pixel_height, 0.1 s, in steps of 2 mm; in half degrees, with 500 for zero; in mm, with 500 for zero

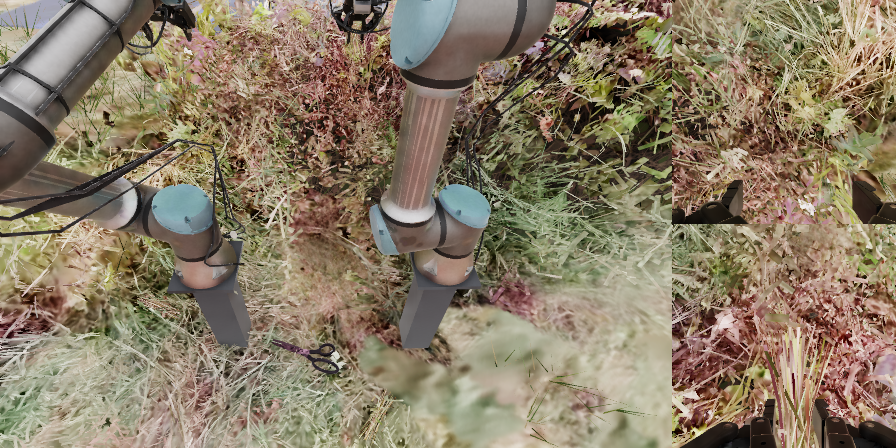R 63 384 1116, -2 94 35, -100 0 -4, 34. L -398 326 923, -2 87 50, -100 0 -4, 88. Camera 1429, 1 73 68, 100 -2 0

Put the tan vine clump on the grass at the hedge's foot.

R355036525500500500467
